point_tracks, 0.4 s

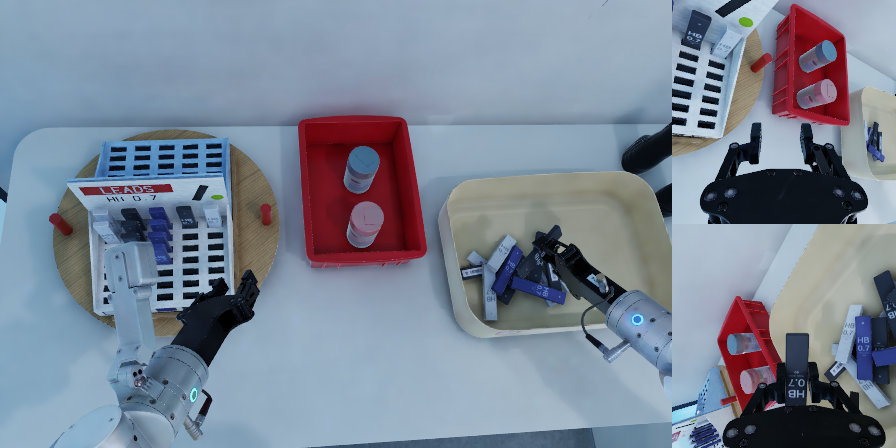R 288 37 771, -37 -46 81, 49 64 59, 20. L -123 75 673, 22 -49 85, 89 -26 -38, 35. Camera 868, 10 -35 -93
0: (614.3, 301.7, 0.675)
1: (543.3, 242.2, 0.760)
2: (551.0, 260.0, 0.783)
10: (188.2, 355.6, 0.572)
11: (251.8, 281.7, 0.663)
12: (214.3, 291.8, 0.684)

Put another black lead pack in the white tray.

0: (575.9, 329.9, 0.672)
1: (512.1, 260.1, 0.748)
2: (514.5, 271.3, 0.766)
10: (235.5, 369.6, 0.587)
11: (298.0, 291.2, 0.667)
12: (262.6, 301.3, 0.696)
